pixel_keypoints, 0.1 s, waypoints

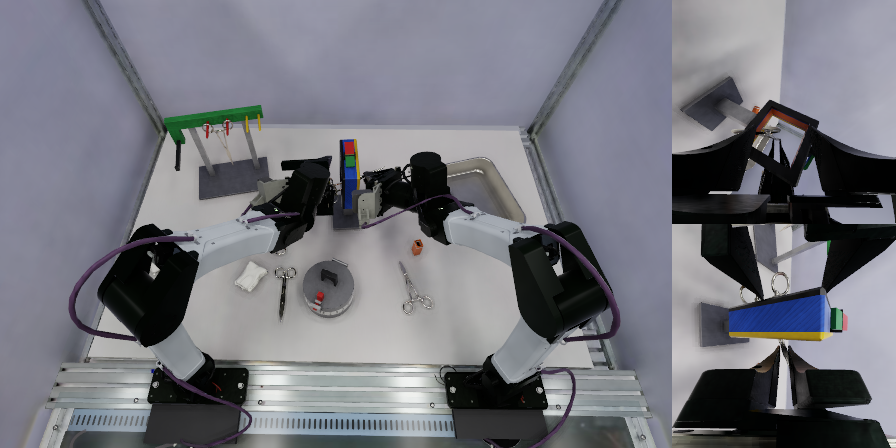R 72 -108 872, -78 -28 56, -5 -87 -50, 11. L -21 -110 863, 7 -53 85, -7 -85 -52, 83. Camera 854, -1 -52 -85

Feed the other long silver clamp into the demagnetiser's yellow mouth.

R577448500532436497532424503 L484469509486401510489466511
